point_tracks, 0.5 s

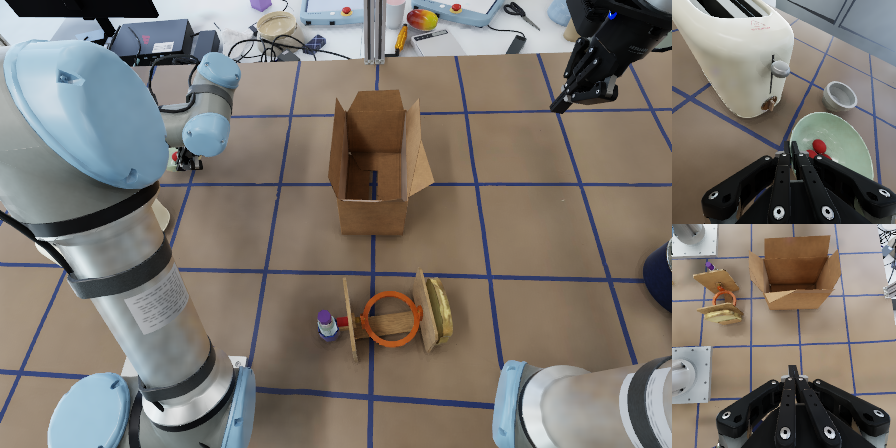R 363 -192 609, -18 47 87, 8 -87 49, 0. L -381 -144 926, -53 47 70, -40 -87 28, 6. Camera 775, -8 -49 -87
0: (622.5, 39.0, 0.505)
1: (561.8, 109.8, 0.604)
2: (559.2, 100.8, 0.614)
10: (194.4, 134.3, 0.842)
11: (179.6, 161.0, 0.930)
12: (182.7, 169.9, 0.923)

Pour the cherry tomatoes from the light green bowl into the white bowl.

0: (622.4, 39.1, 0.505)
1: (561.8, 109.8, 0.604)
2: (559.2, 101.0, 0.614)
10: (193.0, 132.1, 0.837)
11: (178.6, 160.1, 0.924)
12: (181.0, 167.0, 0.918)
